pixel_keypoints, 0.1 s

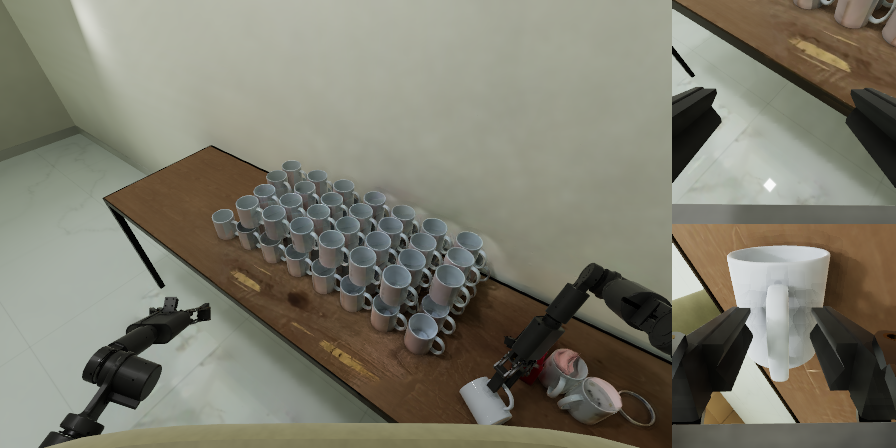R 409 402 799, -43 85 29, 81 22 54, 40. L -399 228 882, 0 -3 100, 100 -1 0, 77. Base. Camera 934, 0 -73 -68

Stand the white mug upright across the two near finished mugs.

R691687500657740503668738497 L334645500374623500339624500 B500500500
